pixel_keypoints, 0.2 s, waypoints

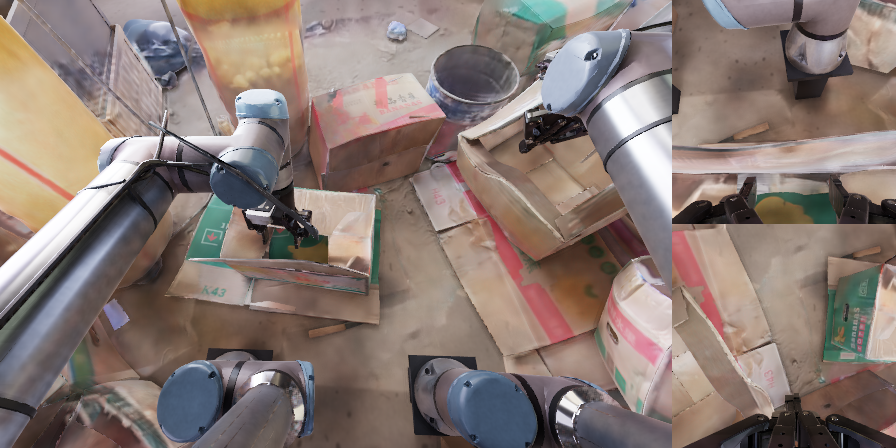R 384 -159 554, -13 28 95, -99 -11 -10, 0. L -124 40 628, -4 71 70, -99 -13 8, 68. Camera 945, -1 -42 -91

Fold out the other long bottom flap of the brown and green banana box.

R747321501692384500685382501 L448461515432510521470526517
